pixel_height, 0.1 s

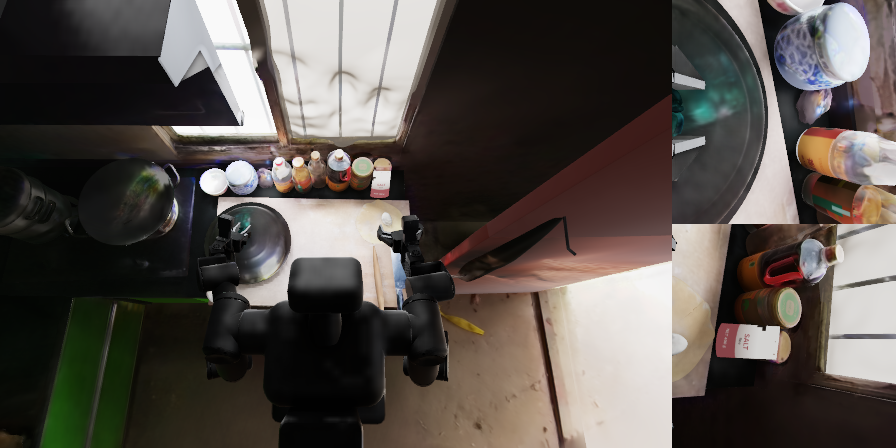R 209 1143 360, -11 58 81, 99 0 14, 107. L -351 1301 386, 20 69 70, 97 -2 -26, 36. Camera 1403, 0 95 30, 100 0 0

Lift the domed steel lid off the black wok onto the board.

L243229096500501502464
